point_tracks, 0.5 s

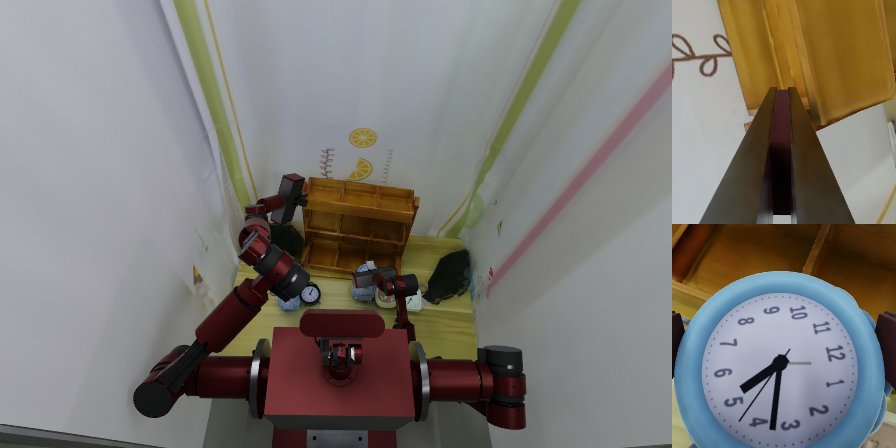R 127 192 1444, -14 -4 99, 98 -17 13, 86. L -115 -105 1274, 40 -22 89, -33 88 36, 0. Camera 1401, 2 -57 -82
0: (375.1, 277.4, 1.325)
1: (354.9, 274.3, 1.437)
2: (380.5, 269.3, 1.451)
10: (285.9, 199.6, 1.167)
11: (302.7, 196.9, 1.277)
12: (304.4, 191.7, 1.270)

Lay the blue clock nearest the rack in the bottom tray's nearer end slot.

0: (378.7, 261.9, 1.370)
1: (373.3, 255.9, 1.494)
2: (388.6, 260.4, 1.482)
10: (285.7, 200.1, 1.167)
11: (302.5, 197.5, 1.278)
12: (304.2, 192.4, 1.271)
